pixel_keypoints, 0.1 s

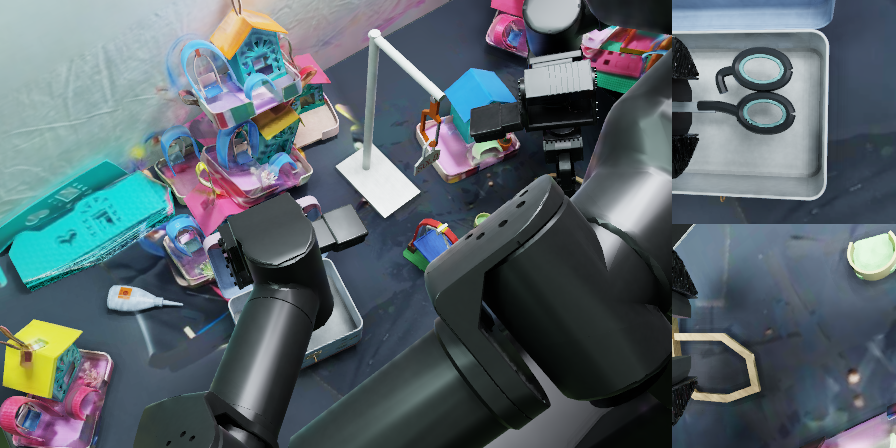R 372 -61 1197, 29 51 81, 9 -85 51, 28. L -82 128 1068, 1 47 88, 44 79 -42, 7. Camera 1084, 0 -46 -89

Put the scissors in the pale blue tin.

R726385510730467510728435508 L439593524449650523443633520
